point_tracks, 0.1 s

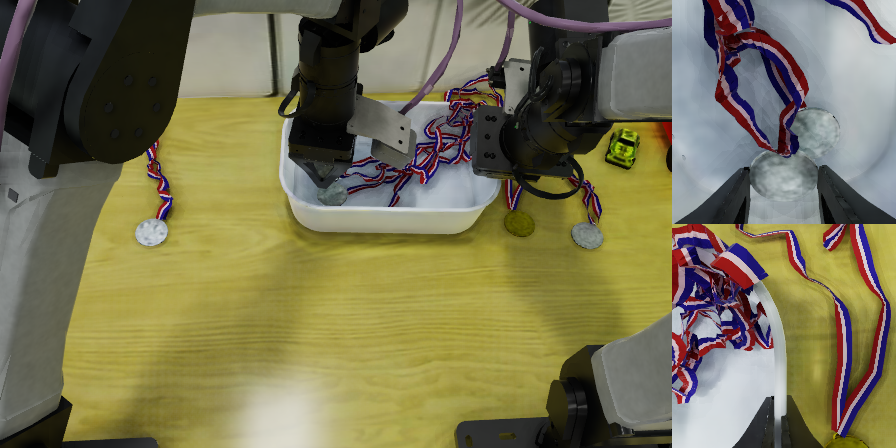R 178 -71 651, -14 14 98, 99 9 12, 2. L -13 -68 665, -4 57 82, -15 81 -57, 35. Camera 556, 3 -55 -84
0: (541.8, 131.7, 0.534)
1: (481.2, 161.4, 0.650)
2: (499.5, 163.4, 0.653)
10: (327.9, 88.1, 0.567)
11: (321.4, 184.3, 0.650)
12: (329.0, 149.0, 0.681)

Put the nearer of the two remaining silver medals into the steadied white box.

0: (541.5, 131.9, 0.534)
1: (481.9, 161.7, 0.650)
2: (498.4, 163.5, 0.653)
10: (332.9, 98.5, 0.583)
11: (320.8, 177.1, 0.677)
12: (323.8, 164.4, 0.688)
